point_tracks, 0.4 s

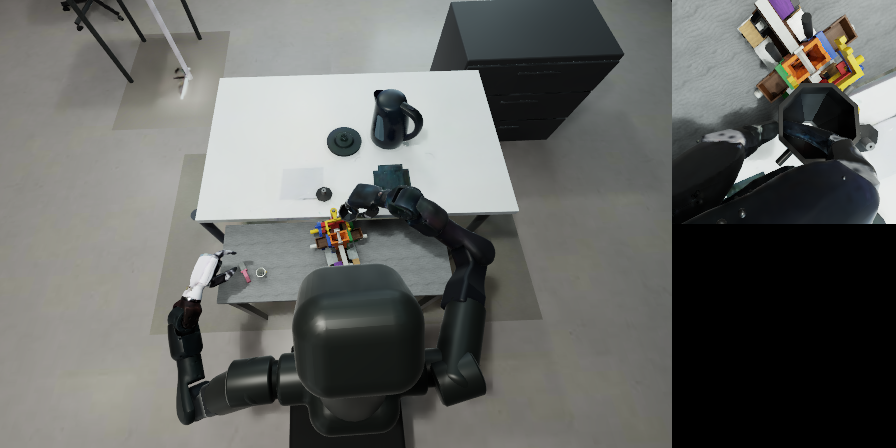R 67 -31 989, -7 41 91, -92 -38 10, 1, tips 0 105 163, -1 133 177, -10 98 117, -31 99 119, -48 100 120. L -335 123 1013, 65 -12 75, -1 -99 -15, 41, tips -7 106 159, -6 171 168, 8 110 110, 33 113 109, 41 114 111. Camera 1092, -2 -40 -92
0: (362.1, 196.2, 0.880)
1: (359.9, 215.7, 0.988)
2: (353.7, 213.3, 0.990)
3: (0.000, 0.105, 0.163)
4: (-0.001, 0.133, 0.177)
5: (-0.010, 0.098, 0.117)
6: (-0.031, 0.099, 0.119)
7: (-0.048, 0.100, 0.120)
10: (198.2, 269.8, 0.923)
11: (233.6, 252.3, 1.008)
12: (234.7, 270.2, 1.017)
13: (-0.007, 0.106, 0.159)
14: (-0.006, 0.171, 0.168)
15: (0.008, 0.110, 0.110)
16: (0.033, 0.113, 0.109)
17: (0.041, 0.114, 0.111)

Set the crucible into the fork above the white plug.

0: (356.7, 196.5, 0.869)
1: (350.5, 223.4, 0.962)
2: (344.7, 220.7, 0.964)
10: (206.5, 268.2, 0.946)
11: (238.4, 255.8, 1.046)
12: (235.2, 271.8, 1.054)
